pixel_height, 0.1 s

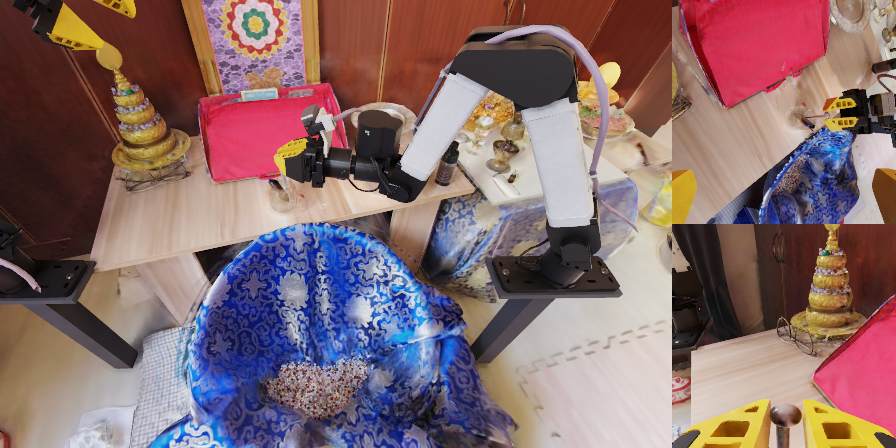R -98 378 508, -99 -1 16, 16 5 99, 15. L -326 164 529, 54 77 33, 84 -50 -21, 90. Camera 500, 1 75 67, 100 -1 0

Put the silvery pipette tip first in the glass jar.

R281160117499498499485 L109024337500500500501
